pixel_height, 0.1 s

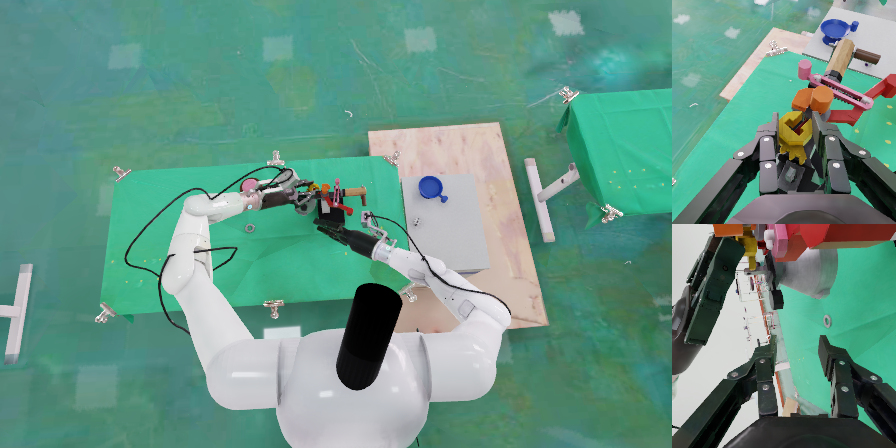R -58 1213 381, -82 32 47, 24 94 -23, 42. L -77 1170 503, 71 57 41, 50 0 -87, 33. Camera 1415, 0 95 30, 100 0 0

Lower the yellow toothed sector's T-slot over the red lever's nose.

R319225202500500500499 L313188242500500500467
